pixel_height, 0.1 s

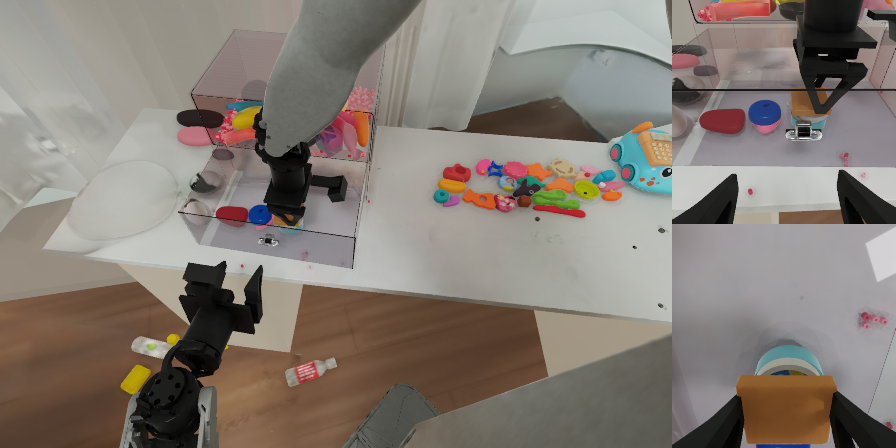R -89 536 400, -3 100 1, -16 0 -99, 52. L -159 495 247, 17 25 95, 99 0 -17, 61. Base. Head -45 55. Camera 597, 0 82 57, 100 0 0

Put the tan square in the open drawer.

R293212057499501501495 L241271102500500500501 B500500500 E501500
